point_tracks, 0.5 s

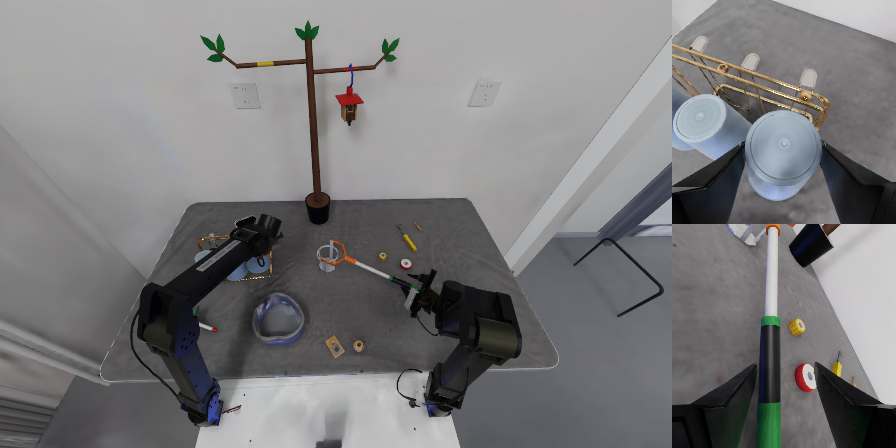R 250 205 924, -47 -31 83, 39 -91 -12, 49. L -275 76 892, -38 7 92, 85 -37 38, 62. Camera 880, 1 -68 -73
0: (433.9, 301.1, 0.825)
1: (403.2, 291.0, 0.928)
2: (411.4, 273.6, 0.920)
10: (258.7, 246.5, 0.781)
11: (266.4, 241.6, 0.907)
12: (243.2, 251.2, 0.877)

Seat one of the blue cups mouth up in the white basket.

0: (435.5, 300.2, 0.792)
1: (402.1, 293.8, 0.893)
2: (413.0, 273.7, 0.897)
10: (253.0, 233.4, 0.722)
11: (256.0, 231.8, 0.840)
12: (243.5, 237.2, 0.825)
